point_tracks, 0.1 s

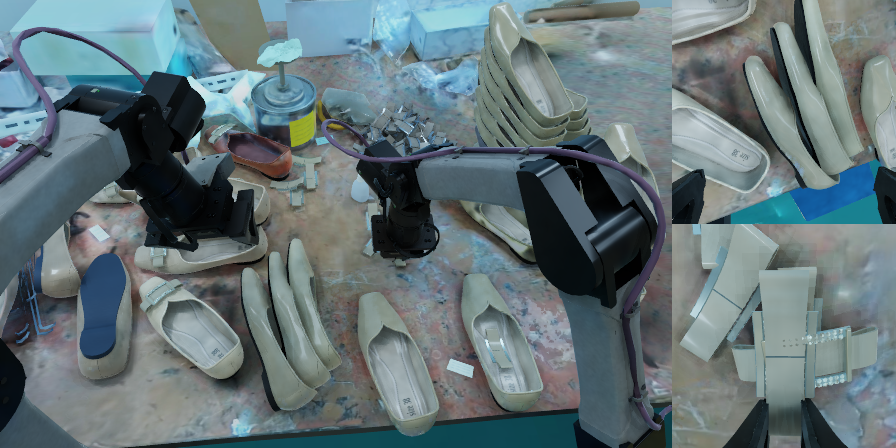R 110 56 854, 1 50 86, 100 -3 1, 15. L -156 22 652, 29 51 81, 96 -10 -28, 89. Camera 728, 0 -64 -77
0: (405.5, 221.0, 0.751)
1: (387.9, 255.4, 0.854)
2: (407.5, 254.8, 0.855)
10: (171.7, 190.7, 0.555)
11: (257.8, 236.7, 0.637)
12: (186.9, 243.6, 0.668)

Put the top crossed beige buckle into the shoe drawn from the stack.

0: (408.4, 203.2, 0.719)
1: (390.4, 240.4, 0.824)
2: (408.4, 240.0, 0.824)
10: (171.7, 190.6, 0.555)
11: (258.2, 236.6, 0.637)
12: (186.7, 243.5, 0.668)
